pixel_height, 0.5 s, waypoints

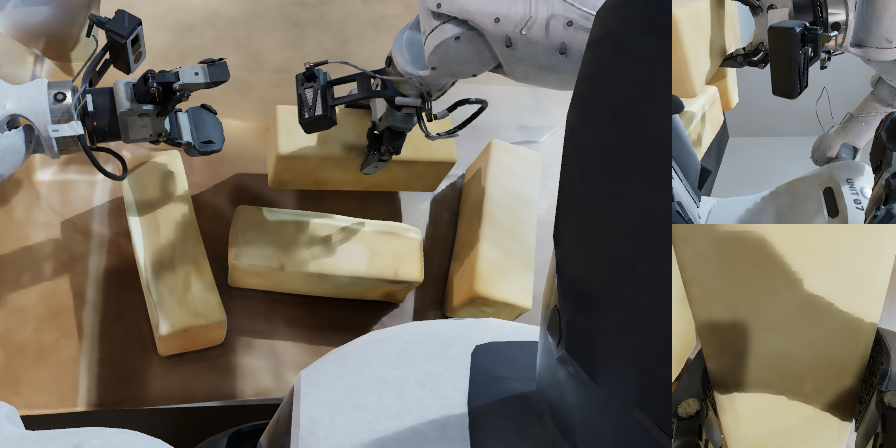R 183 726 445, -17 98 -3, -9 1 100, 82. L 2 625 414, 97 0 25, 0 -100 0, 103. Camera 847, 18 90 40, 98 -20 0

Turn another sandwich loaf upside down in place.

R361151095501500500459 L223101224500500500501
